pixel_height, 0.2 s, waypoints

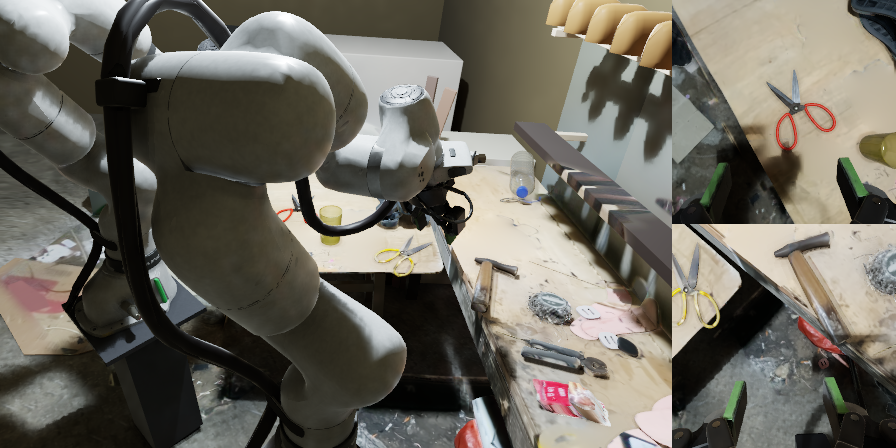R 199 597 854, 29 92 25, 70 -3 -71, 61. L -176 593 1247, 22 87 45, 88 2 -47, 84. Camera 840, 0 56 83, 100 0 0

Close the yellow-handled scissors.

R413239143495502509487 L287176144498485499495
